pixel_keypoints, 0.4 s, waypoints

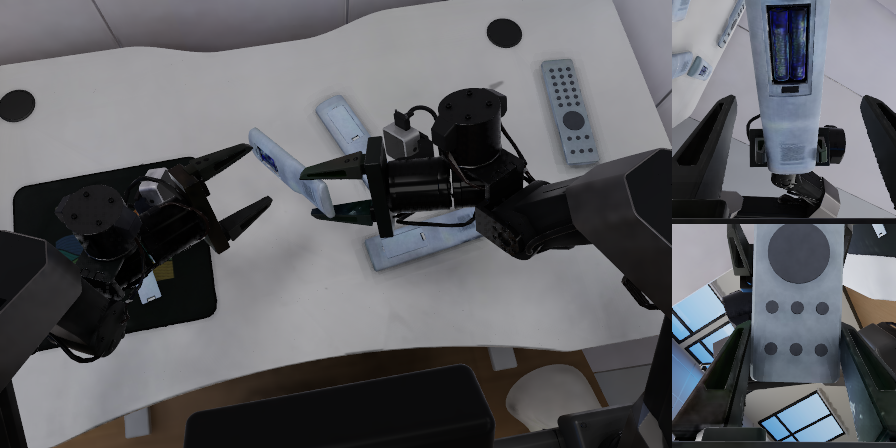R -20 -34 627, -97 7 23, 20 73 65, 49. L -101 -54 671, 78 -53 33, -21 -72 -66, 75. Camera 778, 0 -32 -95

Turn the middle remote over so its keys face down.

R589441500477427508488482493 L357492522430366522453462521
